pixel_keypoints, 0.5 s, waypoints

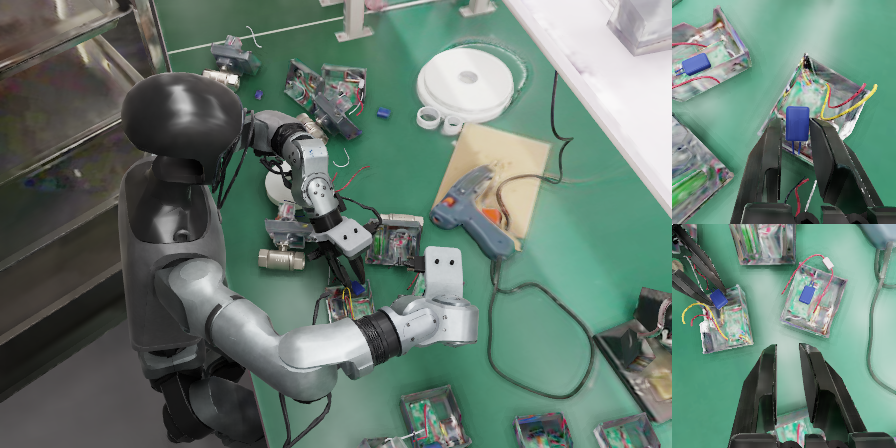R 132 121 944, -6 0 100, 99 10 6, 15. L 30 96 1052, 39 88 27, -81 47 -35, 19. Camera 972, 0 -58 -82

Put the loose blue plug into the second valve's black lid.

R608640500576620500602624500 L488495502512595505522586498
